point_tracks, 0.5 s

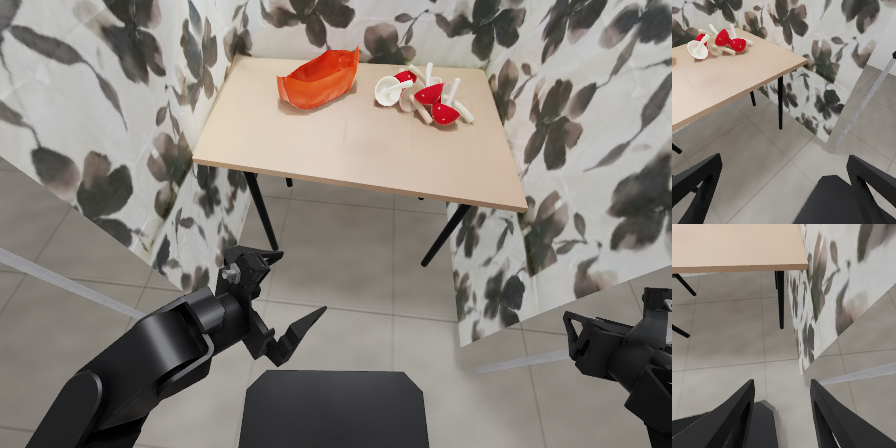R 388 152 465, 14 -26 96, 98 19 -9, 43. L -55 83 413, 70 -27 66, 63 68 -38, 99. Base. Camera 688, 2 -50 -86
0: (652.7, 380.7, 0.350)
1: (564.0, 317.4, 0.468)
2: (606.3, 326.2, 0.462)
10: (212.3, 327.4, 0.334)
11: (322.9, 318.0, 0.391)
12: (272.9, 253.0, 0.436)
base: (0.000, 0.000, 0.000)

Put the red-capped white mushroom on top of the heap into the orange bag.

0: (652.6, 380.7, 0.350)
1: (564.2, 317.4, 0.468)
2: (606.0, 326.1, 0.462)
10: (212.5, 327.4, 0.334)
11: (322.9, 317.8, 0.391)
12: (272.8, 252.9, 0.436)
base: (0.025, -0.005, 0.024)
